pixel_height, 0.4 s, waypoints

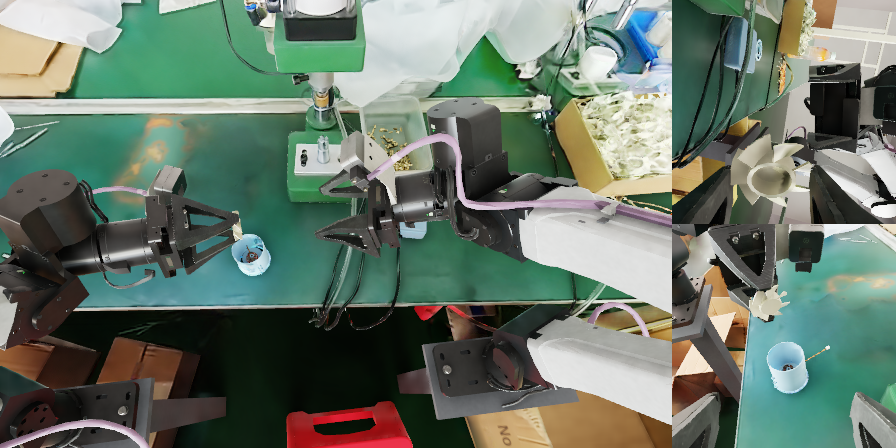R -4 414 214, -94 33 0, 5 15 99, 66. L -135 433 195, 94 21 27, 18 -97 14, 38. Camera 580, 1 90 43, 100 -2 0

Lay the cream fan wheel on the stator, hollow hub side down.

R307208191514487532501 L251215191512519478496
